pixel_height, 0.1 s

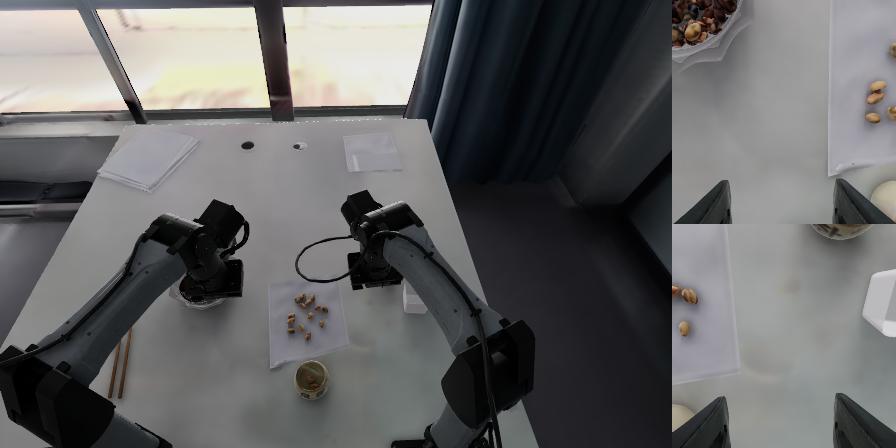R 76 668 380, -1 99 15, 99 -1 13, 49. L -230 668 354, -1 99 15, 100 -1 10, 49. Camera 857, 0 78 63, 100 0 0

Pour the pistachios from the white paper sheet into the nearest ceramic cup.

R358288155493501500490 L242298155493497500491
